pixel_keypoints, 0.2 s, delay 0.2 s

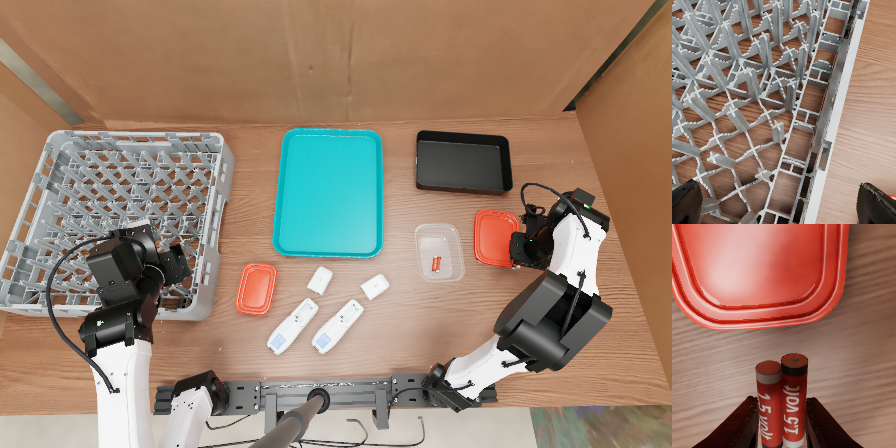R 441 88 878, 1 38 92, 97 21 -10, 19. L -359 63 751, -18 -33 93, 96 -25 10, 72. Camera 945, -1 -37 -93

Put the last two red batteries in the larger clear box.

R680518502653542501662545503 L311586500352537501305555500
